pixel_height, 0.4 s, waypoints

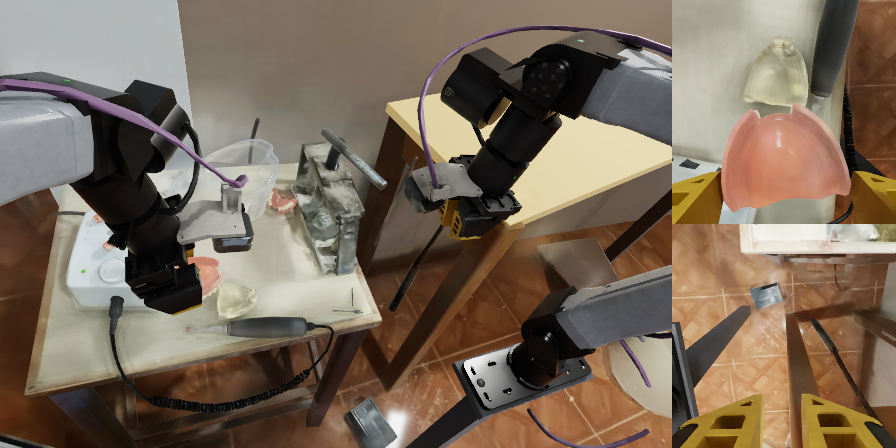R 227 393 369, -13 99 -3, -31 -1 95, 15. L -115 438 280, 28 96 6, 32 -3 -95, 60. Camera 549, 12 74 66, 99 -16 0

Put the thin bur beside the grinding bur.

R471216184497535508499 L222276087503526495496
